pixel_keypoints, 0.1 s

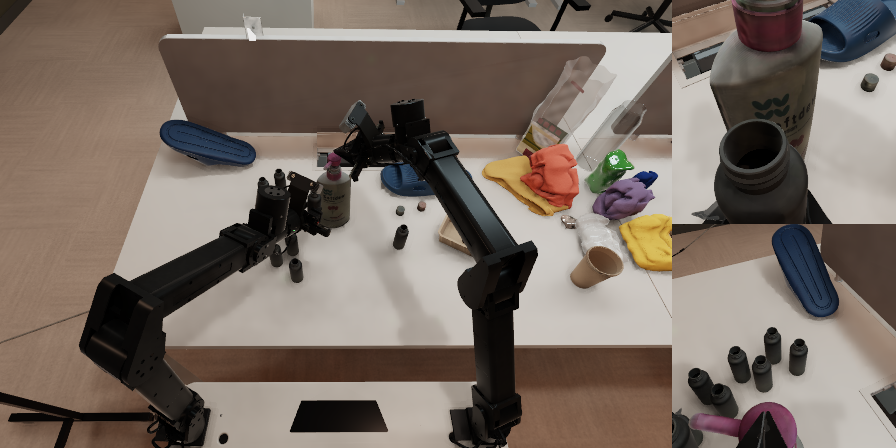R 6 -161 823, -83 -6 55, 40 -75 52, 0. L -54 -38 868, 45 -32 83, 85 43 -30, 31. Camera 863, 2 -57 -82

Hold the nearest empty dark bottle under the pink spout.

R551388500 L453490503484470509477465498
